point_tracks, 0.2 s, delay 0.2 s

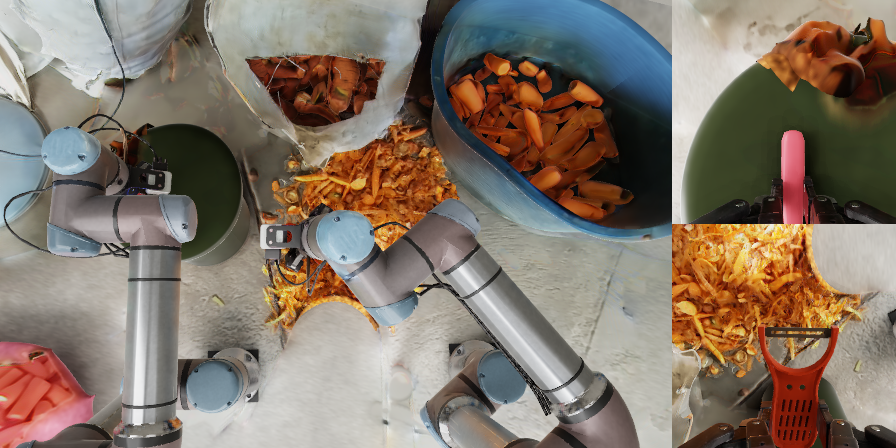R -74 27 962, -30 3 95, -49 85 -18, 39. L -414 -51 1025, -1 21 98, 49 -85 19, 18. Camera 1345, 1 -21 -98
0: (314.8, 237.2, 0.848)
1: (306.6, 224.9, 0.967)
2: (292.1, 249.7, 0.957)
10: (121.0, 184.6, 0.907)
11: (149.8, 193.2, 1.028)
12: (139.9, 208.0, 1.021)

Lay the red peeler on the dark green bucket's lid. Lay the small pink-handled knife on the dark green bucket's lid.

0: (314.7, 237.3, 0.848)
1: (301.8, 233.1, 0.964)
2: (296.8, 241.6, 0.960)
10: (121.9, 185.2, 0.911)
11: (148.2, 197.1, 1.030)
12: (142.9, 205.0, 1.027)
